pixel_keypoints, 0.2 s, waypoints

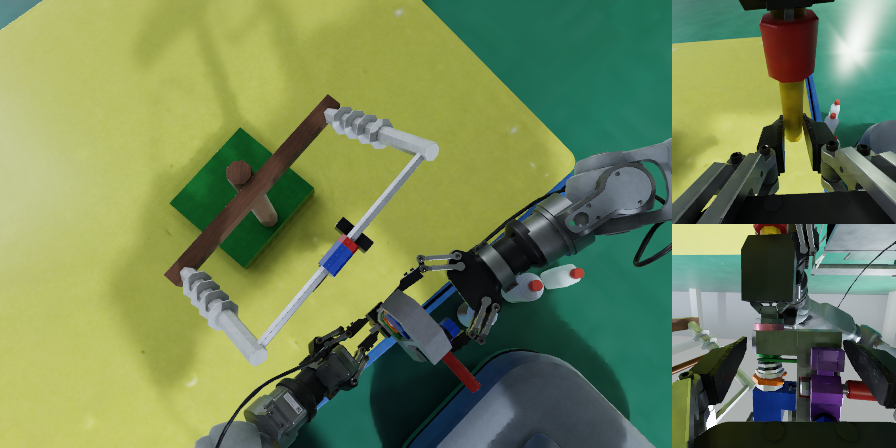R 92 133 639, -80 59 7, 58 80 -13, 86. L 62 160 810, 64 -47 60, 67 73 -14, 16. Camera 957, 0 -19 -98

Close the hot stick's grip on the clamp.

R660552518566596514602670519 L490718499542654501533640498
